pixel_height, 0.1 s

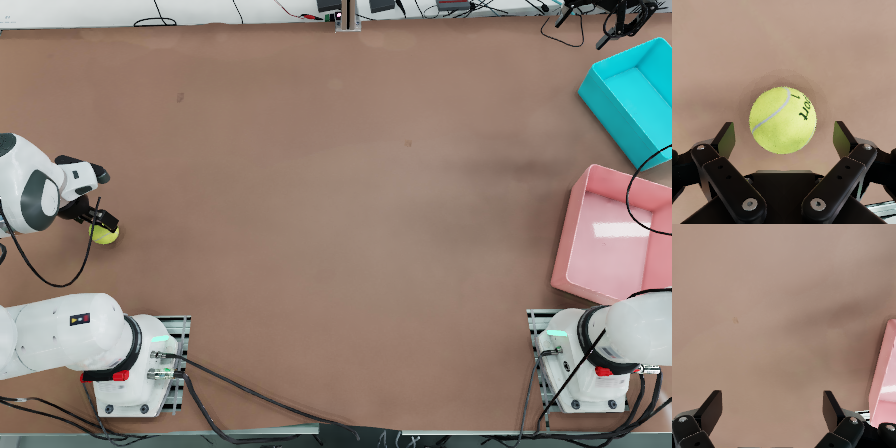R 450 629 595, -31 93 -19, 89 22 -40, 88. L -625 960 332, -4 100 -8, 96 1 -29, 88. Camera 1024, -2 95 33, 100 2 0

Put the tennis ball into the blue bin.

R576037395500500500500 L106232029497497500501
